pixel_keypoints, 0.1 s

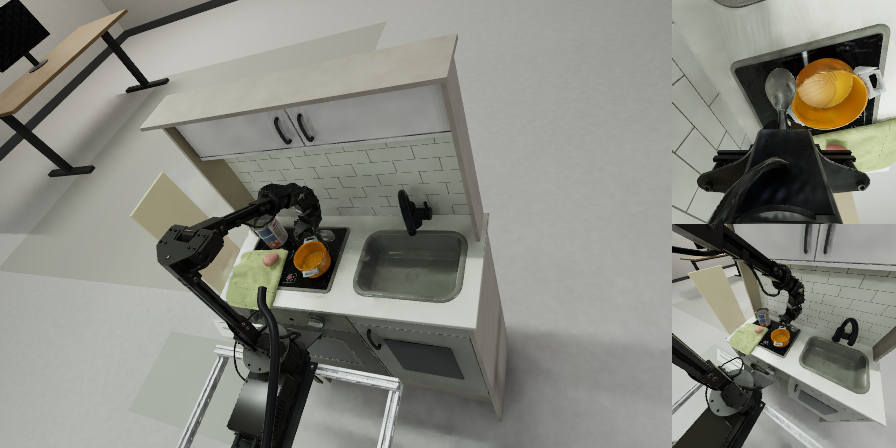R -60 8 966, 14 45 88, -48 81 -34, 12. Camera 754, -37 -61 -70

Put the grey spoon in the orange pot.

R452490492464510498459518506
